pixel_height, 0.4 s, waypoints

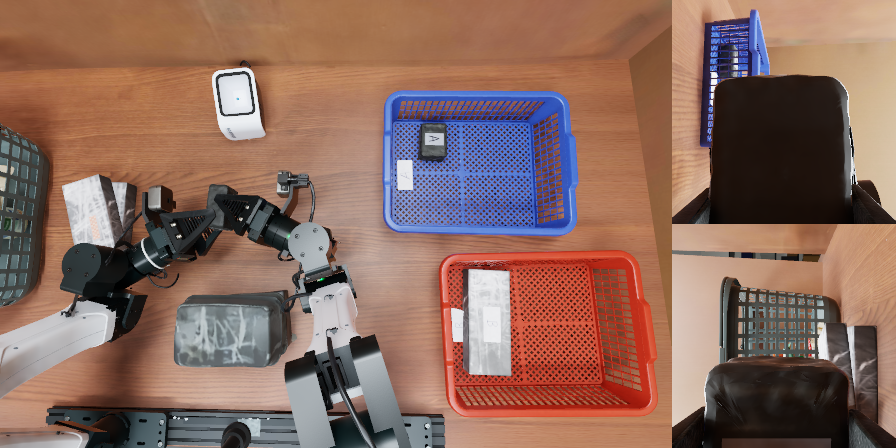R -205 553 108, -89 1 46, 1 100 -1, 53. L -225 553 83, 87 1 48, 1 -100 2, 53. Camera 699, -4 99 13, 100 4 0

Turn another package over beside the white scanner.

R228199147499503502459 L216220146499501500460
